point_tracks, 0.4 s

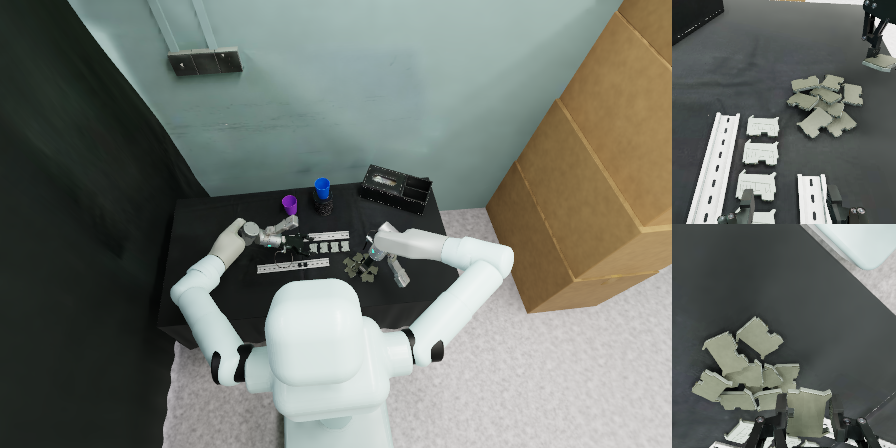R 102 175 1328, -28 53 80, -68 48 -56, 34. L -99 87 1403, 85 20 48, 13 81 -57, 60. Camera 1336, -2 -52 -85
0: (374.9, 255.9, 1.232)
1: (367.7, 266.8, 1.343)
2: (358.7, 274.8, 1.313)
10: (282.9, 240.6, 1.346)
11: (311.9, 254.5, 1.380)
12: (310.0, 237.6, 1.426)

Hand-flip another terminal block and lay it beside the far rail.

0: (377.3, 246.9, 1.216)
1: (362.8, 263.0, 1.309)
2: (355.2, 266.4, 1.279)
10: (278.7, 246.4, 1.325)
11: (311.0, 256.3, 1.337)
12: (308.8, 239.5, 1.386)
